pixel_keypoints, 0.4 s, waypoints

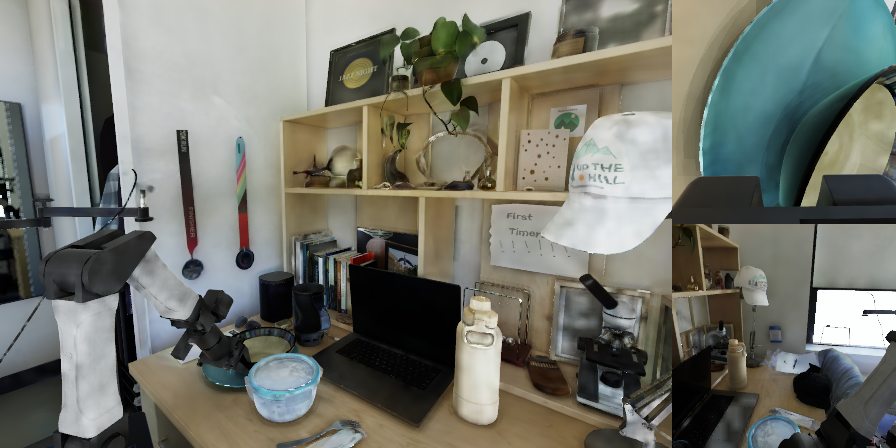R -222 372 826, 21 74 64, 27 -67 69, 9. Camera 517, -1 -99 -13

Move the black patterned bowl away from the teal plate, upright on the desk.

R392647500411688507415676499
